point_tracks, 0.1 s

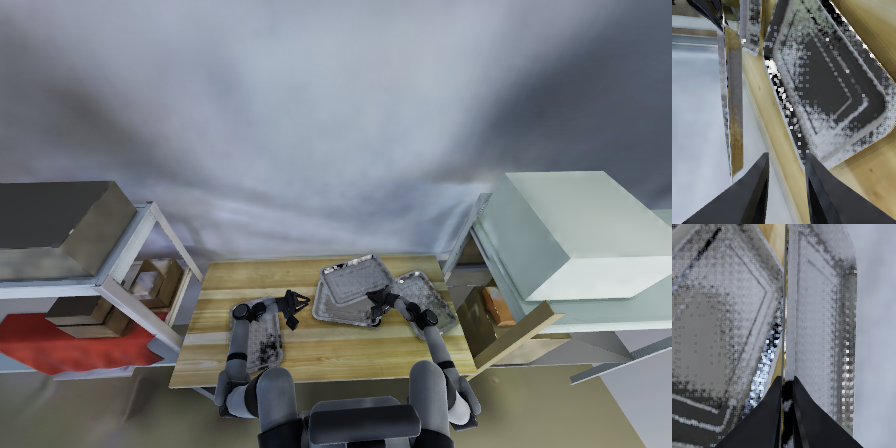R 138 300 1135, -78 -4 63, -16 -95 -26, 6. L -122 322 1111, 84 5 53, -35 81 48, 22. Camera 1164, 0 -68 -73
0: (394.6, 301.2, 1.060)
1: (369.0, 297.6, 1.138)
2: (368.3, 292.1, 1.132)
10: (278.8, 304.9, 1.047)
11: (305.0, 305.2, 1.121)
12: (308.1, 298.3, 1.101)

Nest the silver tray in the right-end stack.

0: (399.6, 304.1, 1.049)
1: (374.8, 297.2, 1.135)
2: (374.7, 292.8, 1.131)
10: (278.8, 304.9, 1.046)
11: (304.8, 305.6, 1.121)
12: (308.0, 298.7, 1.101)
